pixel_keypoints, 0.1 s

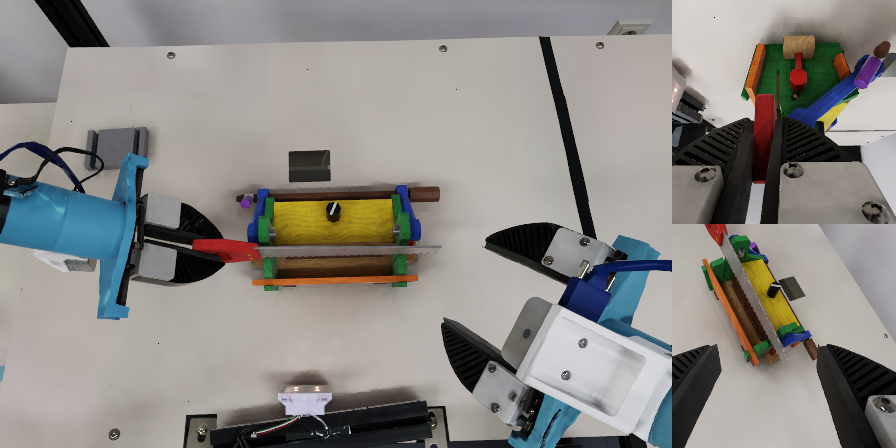R 121 56 397, -52 -31 80, 44 -90 -6, 68. L -138 30 518, 72 23 66, -2 -94 35, 12. Camera 619, 0 -34 -94

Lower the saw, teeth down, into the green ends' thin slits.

R783717500619663500665534500 L263505506377527501376554509
